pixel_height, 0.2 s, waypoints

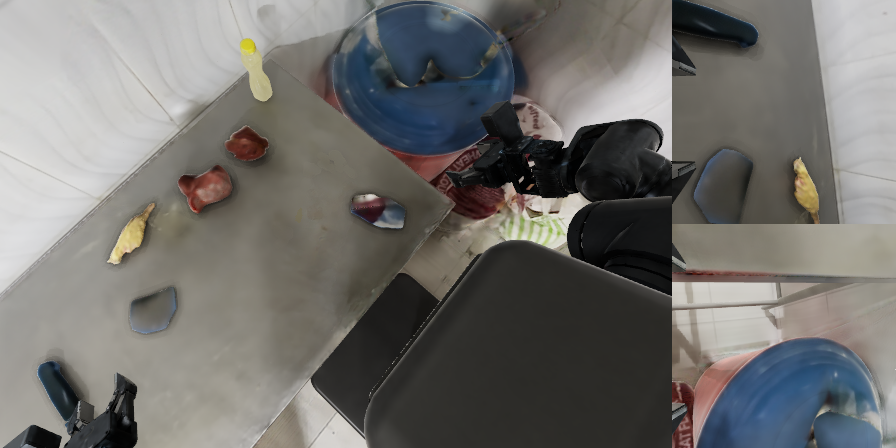R 283 712 329, -38 81 44, 75 0 66, 92. L -401 653 -132, -48 65 59, 78 1 63, 64. Camera 763, 0 97 25, 100 0 0

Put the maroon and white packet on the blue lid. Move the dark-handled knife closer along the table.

R457170060500490500499 L094400106495499496499
